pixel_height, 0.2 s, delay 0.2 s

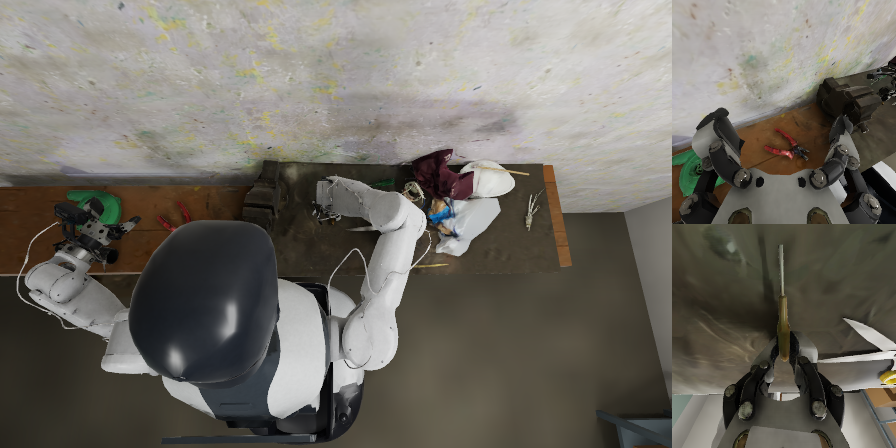R -13 1221 344, 0 100 1, 100 0 -2, 14. L -630 889 271, 36 26 90, 93 -1 -37, 120. Camera 1242, 0 97 24, 100 0 0

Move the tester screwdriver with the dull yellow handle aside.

R333215012499497500486
